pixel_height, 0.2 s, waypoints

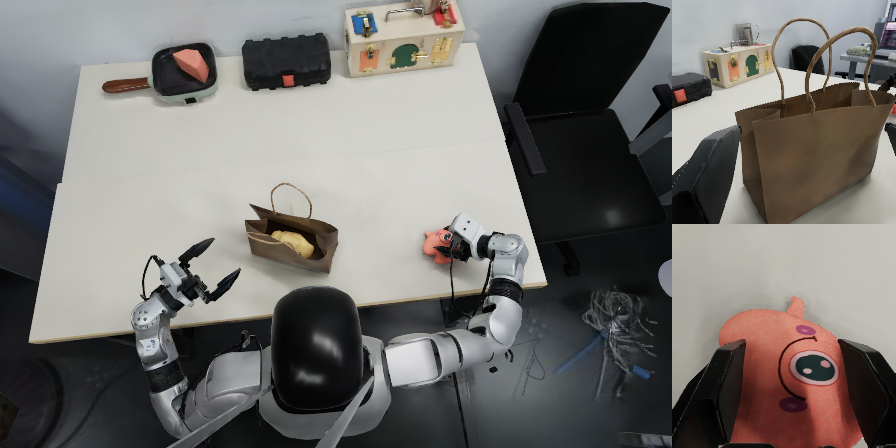R 245 939 342, -65 65 39, 53 1 85, 50. L -232 784 249, 75 -5 66, 66 -1 -75, 80. Camera 976, -1 93 38, 100 1 0

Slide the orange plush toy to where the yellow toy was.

R447242036499501501501 L223257192500500500501
